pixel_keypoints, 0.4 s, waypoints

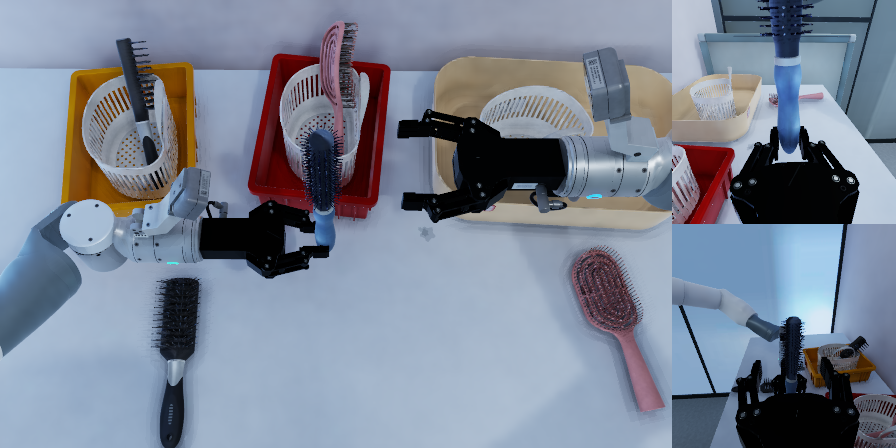R 71 -56 601, -100 0 -1, -1 -90 43, 71. L -18 18 756, 100 1 2, 0 90 -43, 23. Camera 852, 2 -43 -90

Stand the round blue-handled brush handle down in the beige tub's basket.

R628406510503469503502342512 L383521499484534506485510492
